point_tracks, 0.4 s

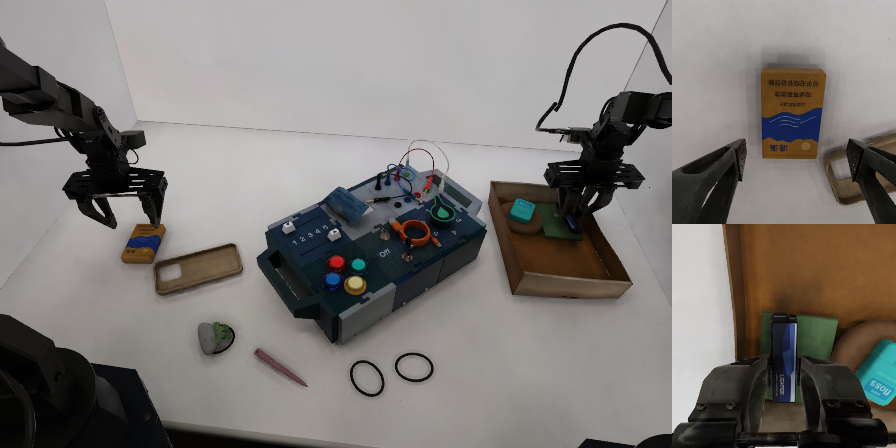R 444 -18 776, 0 72 69, -100 -3 2, 21. L -355 -4 722, 1 69 72, 100 1 -2, 69. Camera 586, 0 -69 -72
0: (599.4, 161.7, 0.693)
1: (581.9, 214.5, 0.775)
2: (560.0, 214.0, 0.776)
10: (106.0, 167.9, 0.636)
11: (159.2, 222.2, 0.721)
12: (108.9, 221.6, 0.723)

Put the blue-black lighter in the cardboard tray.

0: (594.8, 163.5, 0.704)
1: (580.7, 213.7, 0.790)
2: (552.5, 213.3, 0.791)
10: (106.2, 168.0, 0.636)
11: (159.6, 222.4, 0.721)
12: (108.7, 221.8, 0.723)
